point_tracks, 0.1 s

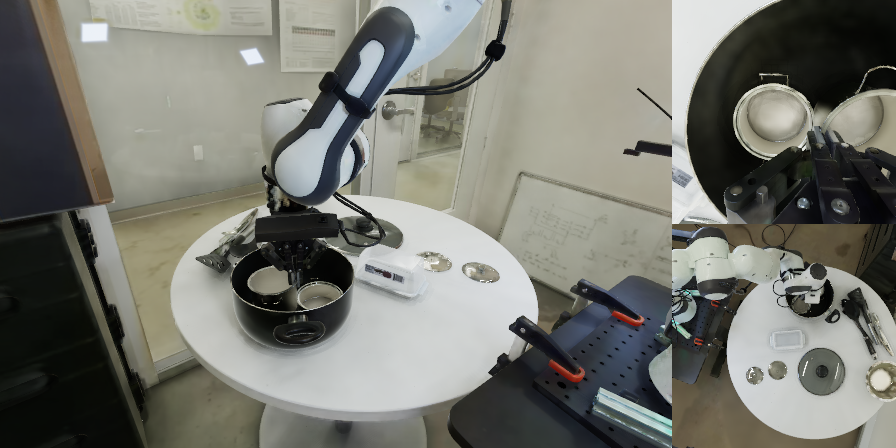R -81 113 693, 0 90 43, -99 5 -11, 4. Camera 502, 3 -89 -45
0: (292.7, 226.7, 0.642)
1: (301.7, 280.1, 0.695)
2: (289.6, 280.9, 0.692)

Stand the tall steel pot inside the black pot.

0: (289.6, 233.5, 0.651)
1: (296.5, 285.3, 0.705)
2: (286.6, 285.8, 0.703)
